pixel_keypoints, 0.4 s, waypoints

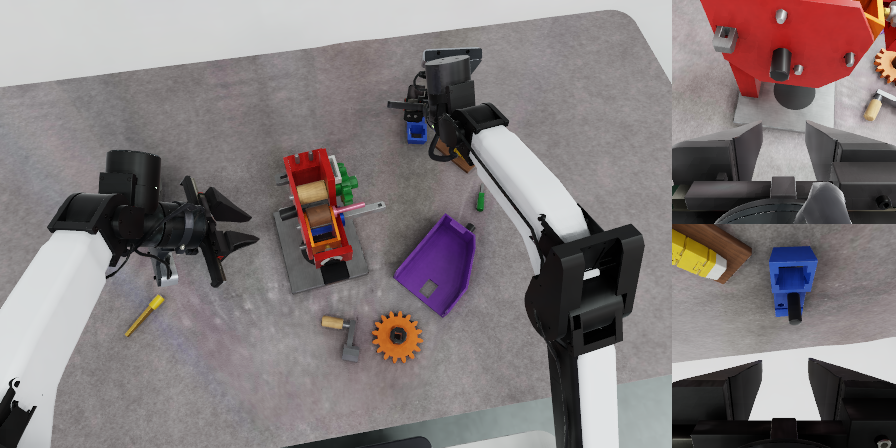R 172 -226 800, 1 -43 90, -100 -8 -2, 38. L -132 8 656, 67 6 74, 38 83 -40, 35. Camera 748, 0 -39 -92

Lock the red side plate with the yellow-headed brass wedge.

R607336500608318500580314500 L314530491377578523359537524
